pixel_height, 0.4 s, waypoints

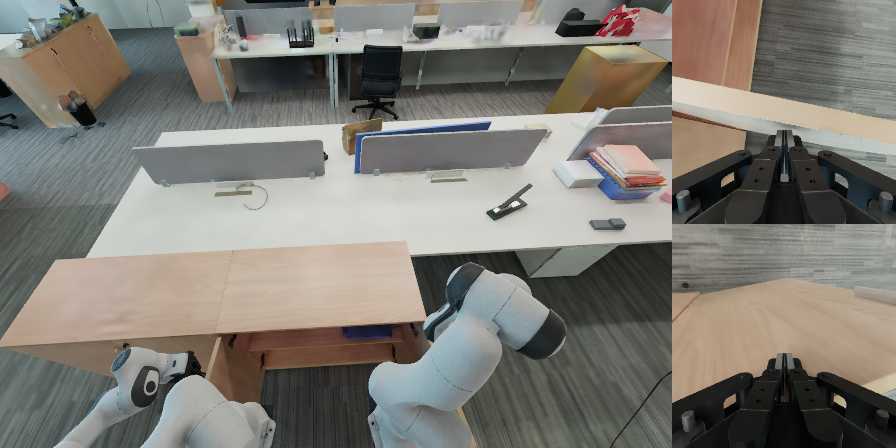R 414 1200 240, -13 94 -30, 5 -30 -95, 1. L -544 1189 189, 39 92 0, 15 -6 -99, 1. Camera 1558, -1 78 62, 100 2 0

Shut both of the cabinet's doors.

R430365365503525507499 L219378366494477496499
